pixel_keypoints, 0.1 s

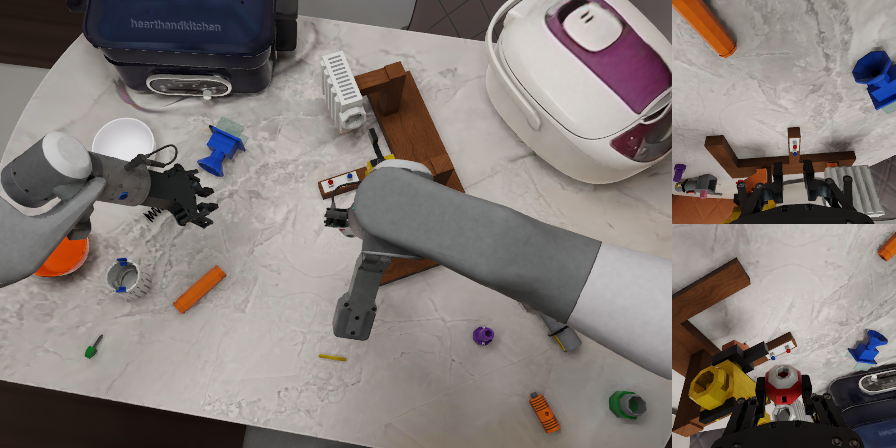R 24 -1 759, -13 5 99, -99 -12 -12, 33. L -200 -37 829, 47 10 88, -33 -90 28, 19. Camera 949, 0 -31 -95

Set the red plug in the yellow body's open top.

R545438481532451482518453486 L310445500367449499374479501
